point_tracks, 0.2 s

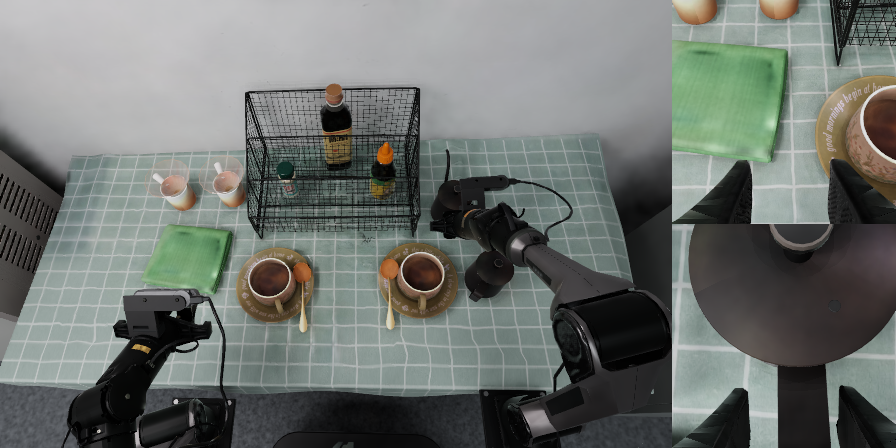R 259 -2 881, 2 -2 100, 100 -6 -2, 36. L -260 133 694, 5 -38 92, 100 1 -6, 30. Camera 873, -5 -43 -90
0: (475.5, 223.9, 0.761)
1: (444.3, 223.8, 0.882)
2: (470.6, 222.2, 0.881)
10: (147.8, 350.4, 0.584)
11: (196.1, 303.3, 0.693)
12: (167.1, 302.9, 0.696)

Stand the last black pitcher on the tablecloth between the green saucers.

0: (475.6, 224.6, 0.763)
1: (444.6, 224.6, 0.883)
2: (470.9, 223.0, 0.882)
10: (147.7, 350.4, 0.584)
11: (196.0, 303.2, 0.693)
12: (167.0, 302.8, 0.696)
